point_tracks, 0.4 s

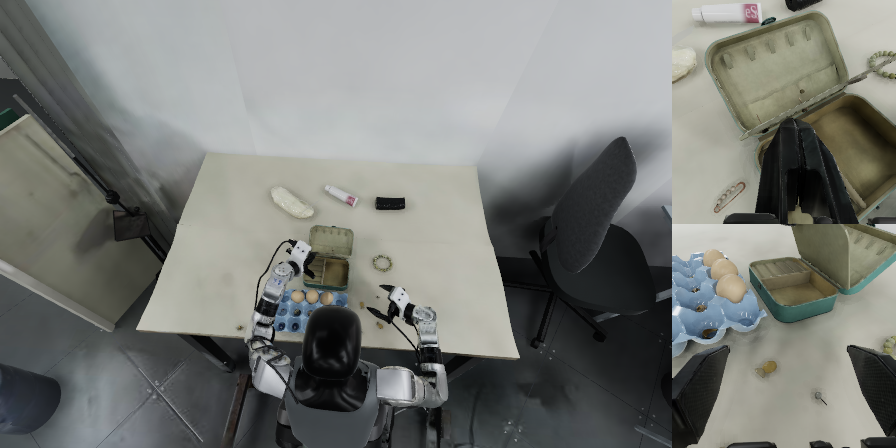R 129 239 1105, -81 -25 53, 53 -70 48, 82. L -74 105 1157, 54 -31 78, 79 52 -34, 0. Camera 1119, 1 -56 -83
0: (410.6, 312.6, 1.042)
1: (368.5, 311.2, 1.081)
2: (383.4, 285.8, 1.130)
10: (291.3, 270.1, 1.063)
11: (316.4, 256.8, 1.153)
12: (311.9, 253.6, 1.160)

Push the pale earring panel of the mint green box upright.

10: (296.8, 263.3, 1.079)
11: (317.6, 246.5, 1.172)
12: (312.6, 244.1, 1.177)
